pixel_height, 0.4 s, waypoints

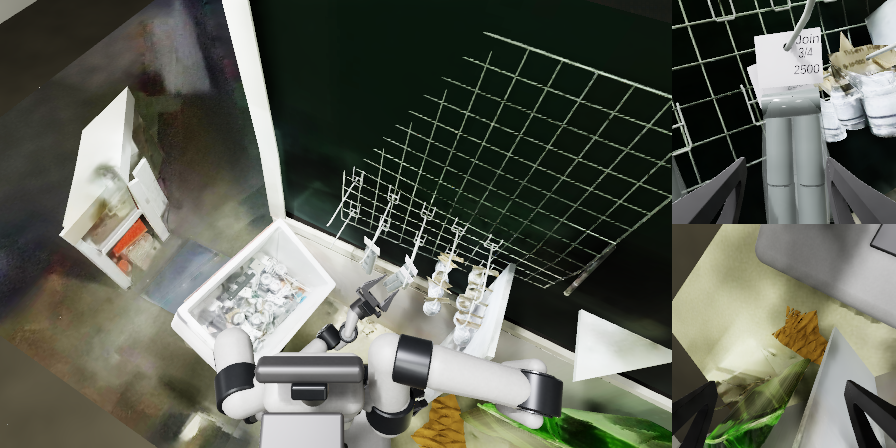R 191 1244 143, 7 91 -40, -35 40 85, 89. L 158 1136 450, 76 -37 54, 64 31 -70, 54. Camera 1822, 0 86 50, 100 0 0

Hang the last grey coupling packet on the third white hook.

R405400578500500500500 L388285690500500500501
